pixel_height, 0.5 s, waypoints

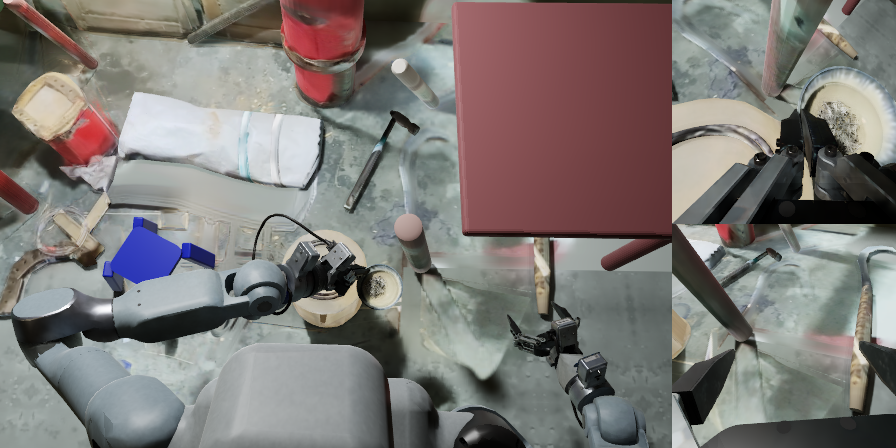R 406 1233 191, -24 57 78, 96 2 28, 101. L 50 1203 270, 68 69 26, 58 -28 -77, 4. Camera 1499, -1 95 30, 100 1 0

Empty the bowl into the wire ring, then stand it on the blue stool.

R529308266 L319231304501500500496
